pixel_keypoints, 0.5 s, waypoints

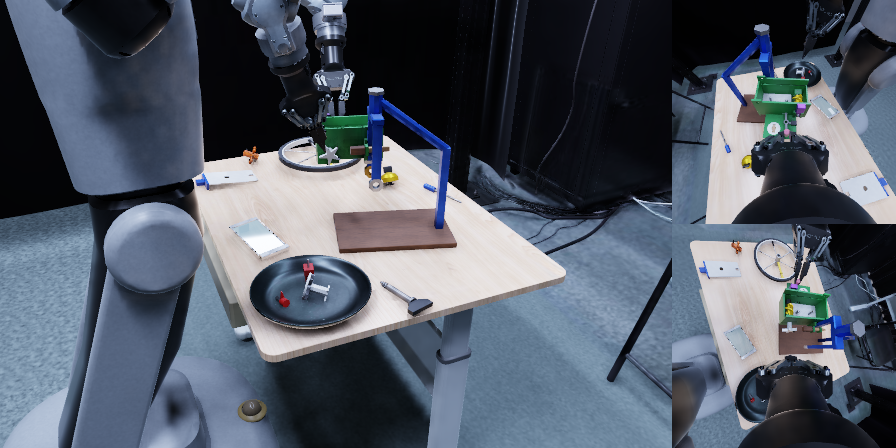R -22 -138 1063, 29 70 65, 95 -31 -9, 0. L 3 -219 1284, 8 100 -3, -99 8 -11, 13. Camera 628, -1 -87 -49

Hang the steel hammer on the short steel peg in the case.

R466305500483390500493385500 L498274492497354493507353492
